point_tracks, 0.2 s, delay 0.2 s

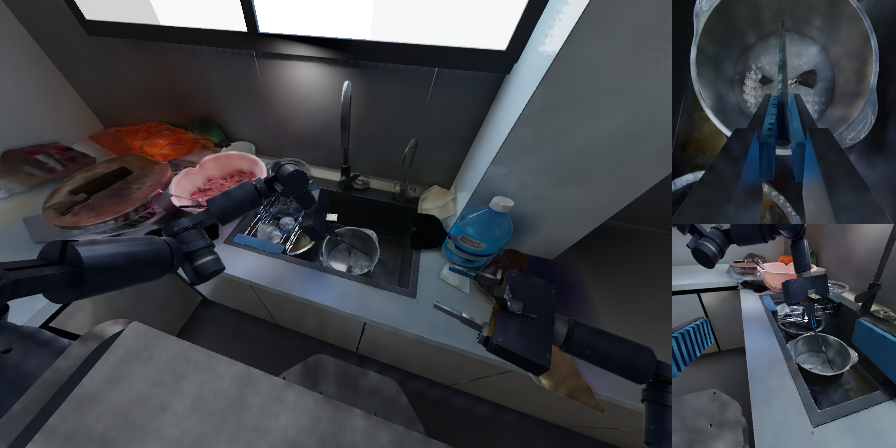R 232 130 470, -81 -28 52, 56 -64 53, 92. L -8 41 819, 45 60 67, -10 77 -62, 8. Base. Head 17 50. Camera 661, -1 -64 -77
0: (520.3, 316.0, 0.407)
1: (439.9, 310.0, 0.440)
2: (456.4, 267.3, 0.499)
10: (317.1, 214.5, 0.739)
11: (333.5, 238.5, 0.811)
12: (334.3, 232.3, 0.828)
base: (0.000, 0.000, 0.000)
head: (0.301, 0.879)

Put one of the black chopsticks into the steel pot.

0: (520.2, 315.9, 0.407)
1: (439.9, 310.0, 0.441)
2: (456.4, 267.3, 0.499)
10: (318.6, 228.1, 0.791)
11: (333.8, 248.8, 0.865)
12: (334.4, 244.4, 0.878)
head: (0.299, 0.878)
